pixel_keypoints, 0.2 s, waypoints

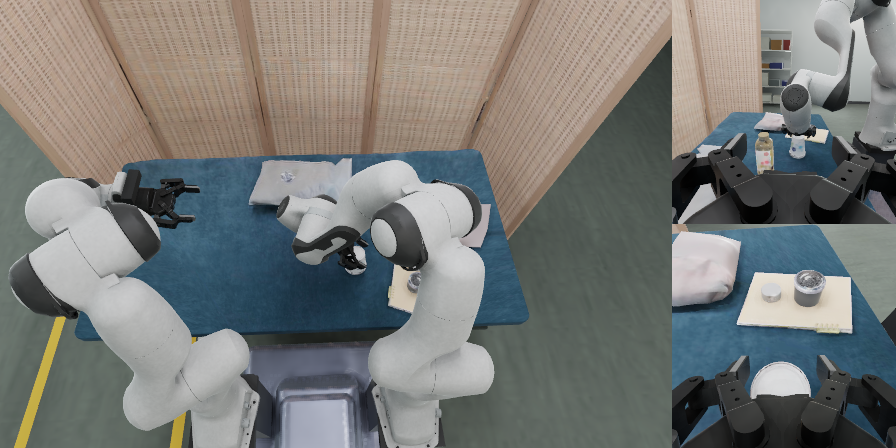R 85 98 1272, 70 44 56, -11 85 -52, 68. L -379 -55 1081, 99 3 13, 4 85 -52, 85. Camera 1225, 1 -52 -86

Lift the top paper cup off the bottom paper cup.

R502526516530530516527571514 L313467501357492503363447498
